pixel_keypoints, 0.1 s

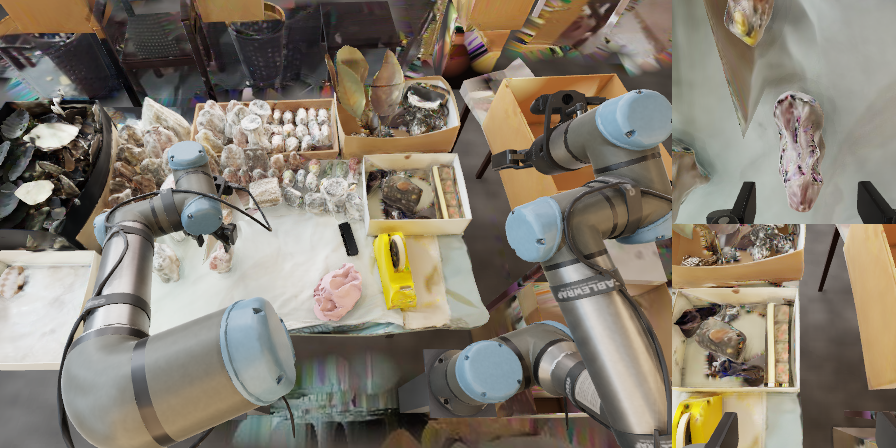R 376 -120 785, -1 2 100, 100 -3 1, 88. L -320 58 1002, -5 63 78, 98 19 -8, 69. Camera 1032, 1 -48 -88

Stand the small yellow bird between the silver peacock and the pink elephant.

L370480515396524518366519514
